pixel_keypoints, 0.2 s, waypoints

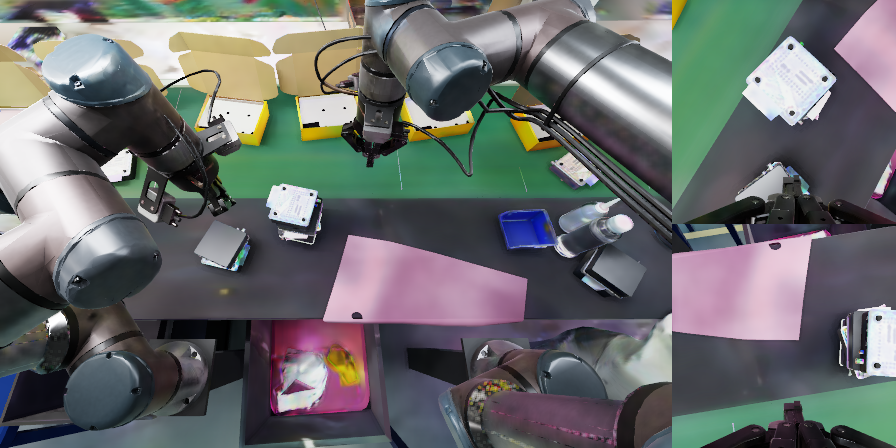R 73 -137 595, -1 46 89, -99 -15 7, 0. L -218 -43 560, 7 36 93, 47 81 -35, 0. Camera 750, 0 -39 -92

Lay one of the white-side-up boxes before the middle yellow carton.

R524339535522408525515407524 L372434519405478520401471515
